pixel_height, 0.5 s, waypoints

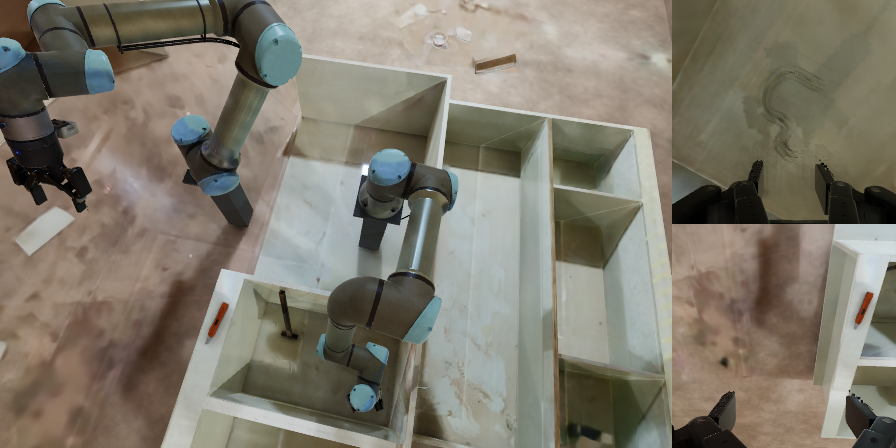R -585 704 328, -11 87 -48, 98 2 -20, 87. L 146 1492 -51, 22 97 6, -37 3 93, 45. Camera 1586, 0 93 38, 100 0 0

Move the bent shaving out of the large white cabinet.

L372387064500496500501
